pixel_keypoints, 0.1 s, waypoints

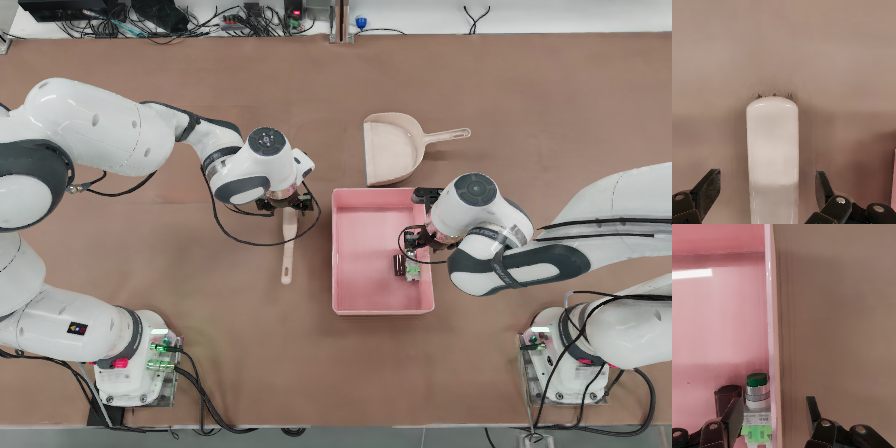R 225 64 1014, -5 36 93, 100 1 5, 52. L -128 -30 1082, 1 36 93, 100 0 -1, 76. Camera 1044, -1 -36 -93

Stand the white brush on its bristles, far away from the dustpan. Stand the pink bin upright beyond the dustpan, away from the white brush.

R601514500582537501594538499 L446455499463483499443484499
